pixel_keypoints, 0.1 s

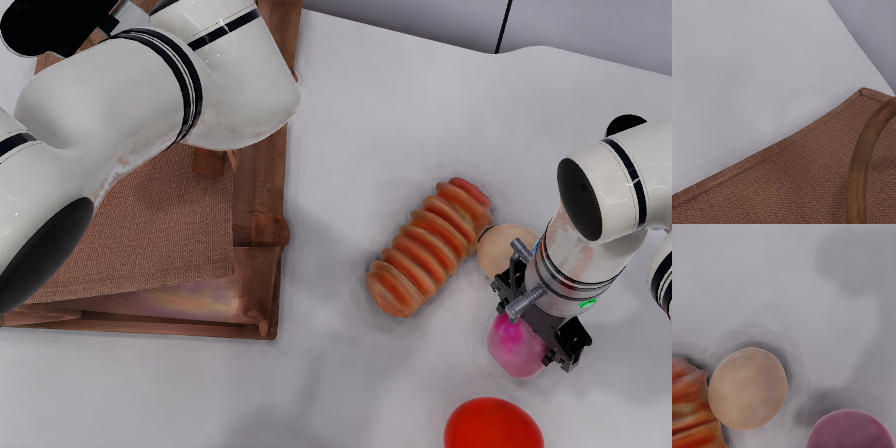R 166 88 950, -1 34 94, 62 74 -26, 51. L -166 -112 909, -32 -5 94, 59 -79 16, 6. Camera 989, 0 -35 -94

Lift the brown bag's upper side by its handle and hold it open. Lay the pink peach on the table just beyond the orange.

R715596509675637502699677514 L300251478288257481274286483
